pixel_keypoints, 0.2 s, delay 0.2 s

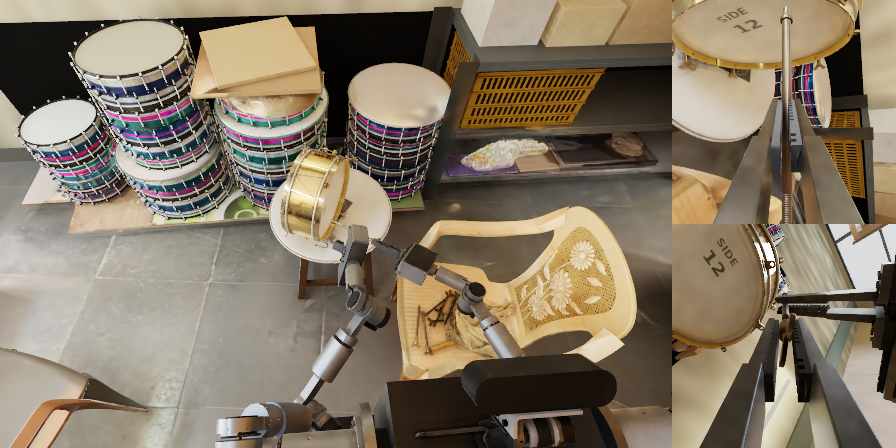R 120 55 1136, -86 -42 28, -42 28 -87, 9. L 45 20 1157, -1 -52 85, 24 -83 -51, 5. Camera 1328, 1 -58 -81

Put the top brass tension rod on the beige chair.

R578555498543524512536533485 L513544502513507504512514500
